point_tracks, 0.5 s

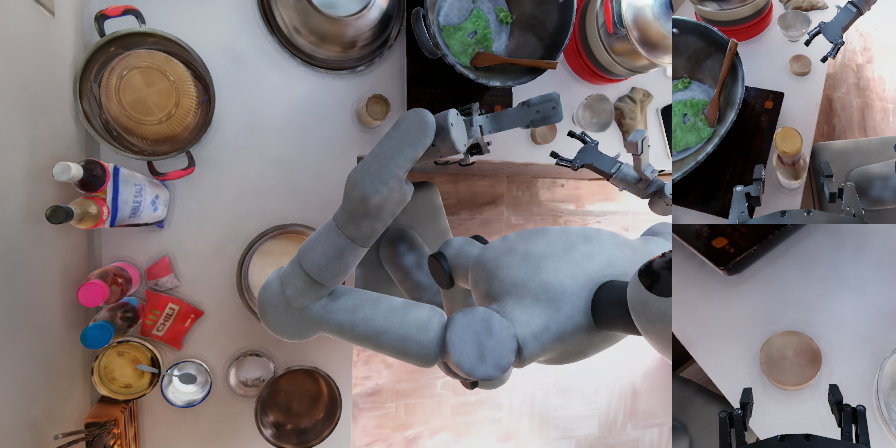R 604 -208 984, -69 -58 45, 68 -73 10, 69. L 273 -179 701, 59 -26 77, 27 96 11, 53. Camera 898, 20 6 -98
0: (610.7, 168.6, 0.931)
1: (554.2, 157.4, 0.980)
2: (575.1, 133.5, 0.989)
10: (460.1, 133.5, 0.609)
11: (485.7, 147.9, 0.705)
12: (476.8, 109.7, 0.697)

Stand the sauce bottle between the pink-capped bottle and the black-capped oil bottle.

0: (611.3, 168.0, 0.929)
1: (554.7, 156.6, 0.978)
2: (575.9, 132.4, 0.987)
10: (460.5, 133.3, 0.608)
11: (486.0, 147.4, 0.705)
12: (477.2, 109.9, 0.696)
